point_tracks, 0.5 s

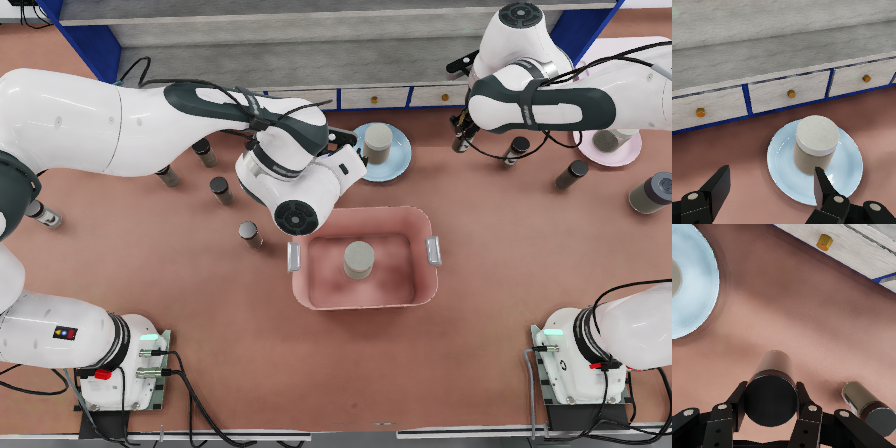R 321 -228 1029, 4 33 94, 88 -46 13, 44. L 14 -171 964, 23 -47 85, 96 25 -11, 72. Camera 1045, -1 -35 -94
0: (482.4, 100.4, 0.915)
1: (457.0, 136.0, 1.025)
2: (479.1, 124.6, 1.033)
10: (329.8, 168.0, 0.862)
11: (361.9, 153.9, 0.959)
12: (323.0, 144.5, 0.970)

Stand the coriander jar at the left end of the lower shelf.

0: (455.3, 87.5, 0.863)
1: (437.2, 122.3, 0.975)
2: (447.5, 120.5, 0.976)
10: (338.1, 178.3, 0.883)
11: (371.9, 157.5, 0.968)
12: (334.0, 146.2, 0.979)
